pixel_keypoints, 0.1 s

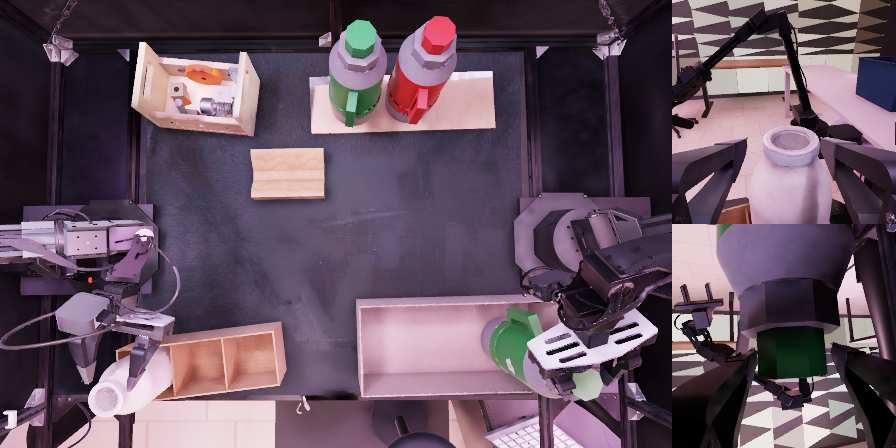R 350 226 569, 24 77 59, 95 -31 2, 55. L -339 234 604, -19 98 -5, -98 -19 2, 57. Camera 857, 0 -7 -100

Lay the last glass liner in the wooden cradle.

R758660500719751500771725500 L293614500250723500302739499
